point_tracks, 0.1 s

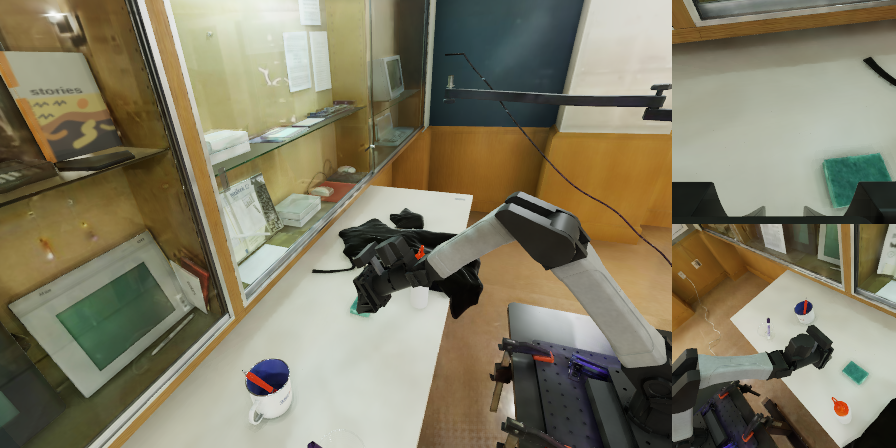R 75 227 887, -67 39 64, 51 -38 77, 32. Camera 707, -7 -89 -46
0: (398.1, 296.3, 0.811)
1: (359.0, 312.9, 0.867)
2: (367.6, 301.8, 0.907)

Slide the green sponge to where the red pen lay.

0: (405.4, 284.2, 0.822)
1: (367.0, 301.4, 0.881)
2: (375.3, 291.0, 0.920)
